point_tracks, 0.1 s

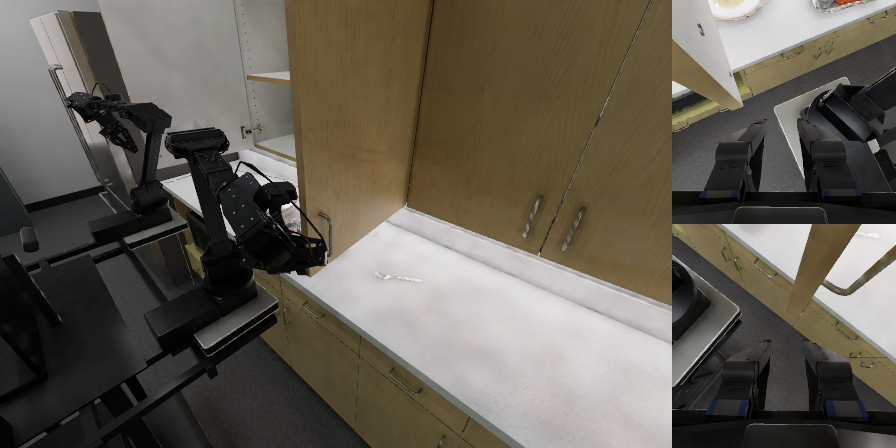R -79 91 605, 14 35 93, 99 -4 -13, 29. L -757 -281 1123, 58 62 53, 35 39 -85, 30. Camera 780, 0 -85 -52
0: (277.9, 253.7, 0.494)
1: (285.1, 269.0, 0.608)
2: (308.7, 268.6, 0.602)
10: (102.8, 123.7, 1.060)
11: (132.9, 150.5, 1.102)
12: (135.8, 148.1, 1.144)

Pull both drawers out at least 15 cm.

0: (266.9, 255.8, 0.511)
1: (273.6, 274.8, 0.622)
2: (297.2, 273.6, 0.617)
10: (108.2, 126.0, 1.052)
11: (135.7, 154.7, 1.088)
12: (139.2, 152.4, 1.132)
